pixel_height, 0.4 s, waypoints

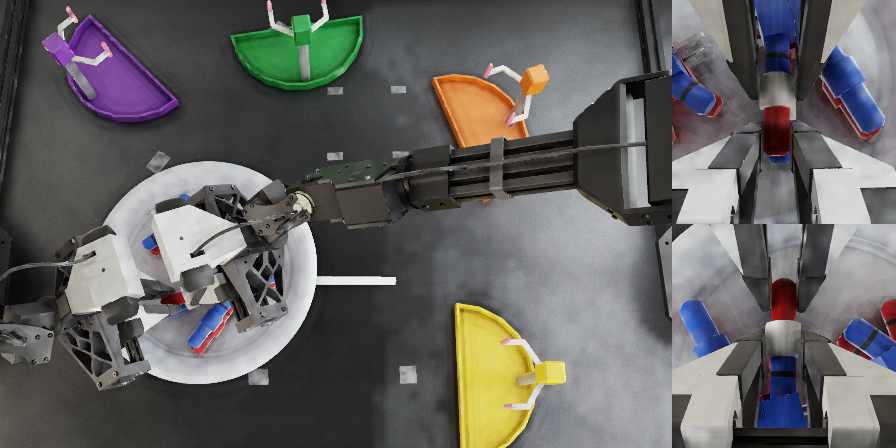R -154 762 147, -64 73 -27, -40 -1 92, 19. L -182 764 135, 58 77 25, 39 0 -92, 13. Camera 802, 0 96 28, 100 0 0

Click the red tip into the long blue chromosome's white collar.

R203292028500500496481 L169300040501499499513
